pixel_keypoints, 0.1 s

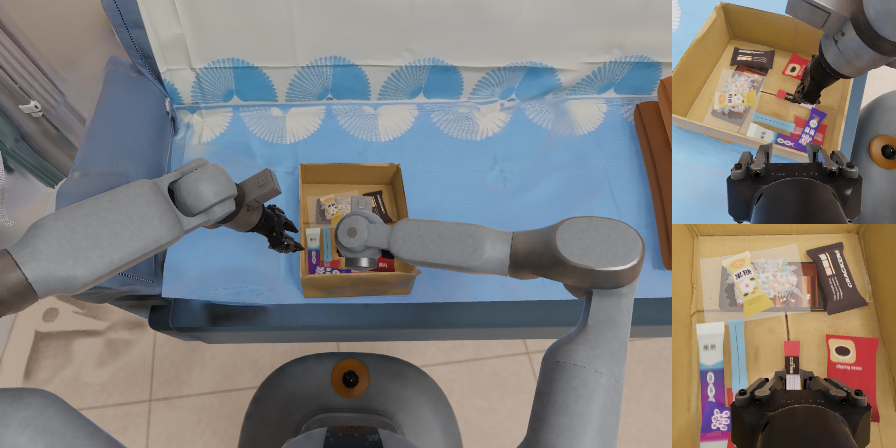R 47 74 993, -1 18 98, 100 3 0, 18. L -84 35 863, 42 29 86, 34 83 -45, 45. Camera 966, -2 -41 -91

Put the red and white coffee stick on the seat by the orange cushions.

R524523464515533468527534468 L432500500468544498458503502
